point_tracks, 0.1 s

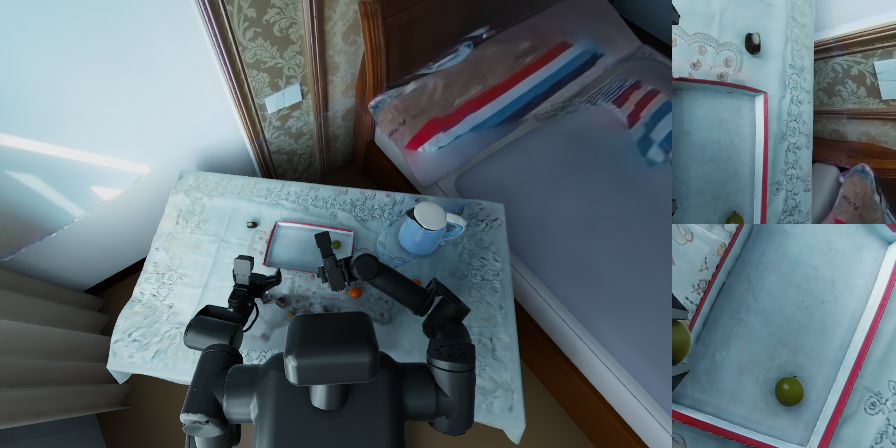R -24 162 1163, -10 10 99, 95 -27 12, 31. L -234 134 1066, 13 -45 88, 99 13 -8, 107. Camera 1221, -1 -42 -91
0: (332.2, 271.9, 1.044)
1: (322.2, 272.7, 1.159)
2: (336.1, 268.4, 1.166)
10: (249.1, 289.6, 0.960)
11: (282.0, 268.9, 1.061)
12: (243.4, 263.5, 1.071)

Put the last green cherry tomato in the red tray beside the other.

0: (335.7, 252.0, 1.070)
1: (329.2, 252.6, 1.189)
2: (340.4, 251.4, 1.191)
